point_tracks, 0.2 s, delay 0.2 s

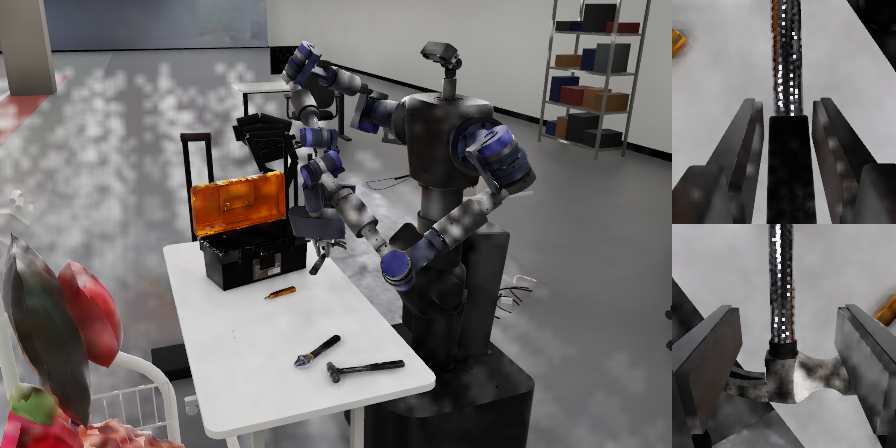R -25 40 1872, -4 98 18, -97 -8 22, 41. L -39 87 1813, 12 72 69, 97 7 -24, 21. Camera 901, 0 -94 -34
0: (329.5, 199.0, 1.851)
1: (337.5, 237.5, 1.865)
2: (318.9, 235.9, 1.879)
10: (317.8, 224.4, 1.730)
11: (329.7, 253.0, 1.808)
12: (316.8, 251.9, 1.817)

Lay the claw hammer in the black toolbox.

0: (329.4, 209.9, 1.858)
1: (331.4, 247.6, 1.877)
2: (325.2, 247.1, 1.881)
10: (317.8, 224.4, 1.730)
11: (326.3, 252.7, 1.810)
12: (320.0, 252.2, 1.815)
